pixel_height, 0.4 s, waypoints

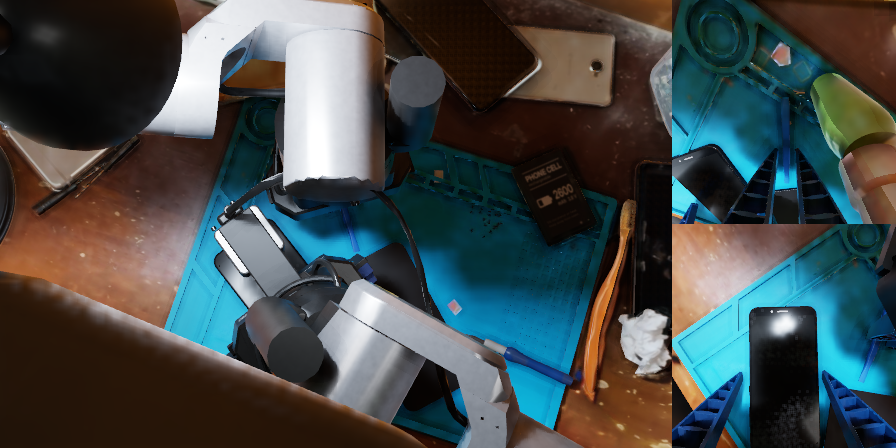R -45 875 92, -23 93 29, 79 1 62, 79. L 7 875 182, 1 100 -2, 96 0 29, 17. Camera 893, 0 98 18, 100 0 0

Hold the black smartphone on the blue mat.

R291309054500500500512 L343199033500499500514
